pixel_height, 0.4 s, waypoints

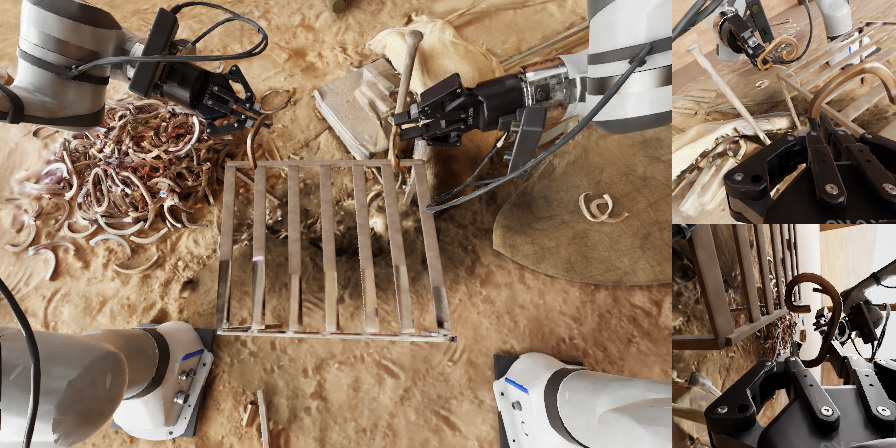R 93 423 312, -95 30 -4, -30 -95 9, 36. L -145 443 346, 90 27 -34, -42 34 -84, 8. Camera 702, -4 95 32, 100 4 0

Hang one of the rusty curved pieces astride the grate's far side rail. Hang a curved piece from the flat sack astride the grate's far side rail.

R369130277514484522464 L265121259500500500492
